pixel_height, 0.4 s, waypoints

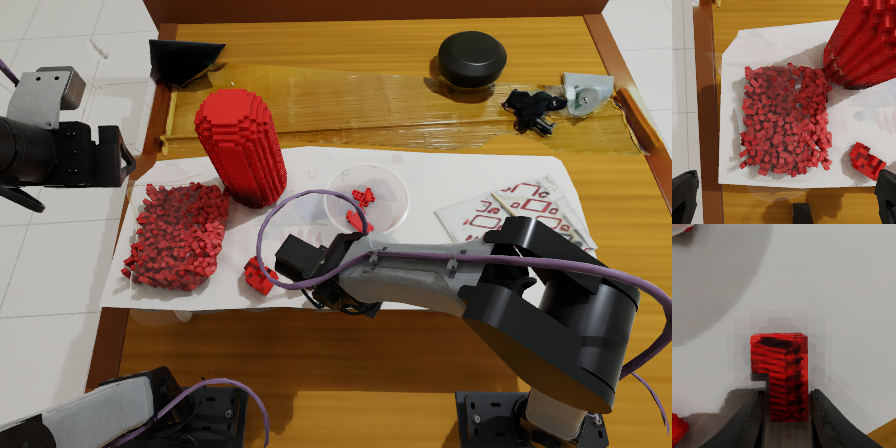R 25 681 215, 19 93 31, 85 -1 -52, 23. L -322 392 284, 0 88 47, 100 0 1, 90. Camera 700, -3 89 45, 100 4 0

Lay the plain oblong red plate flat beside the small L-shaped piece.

R367283045498498499514 L145180282490548512491
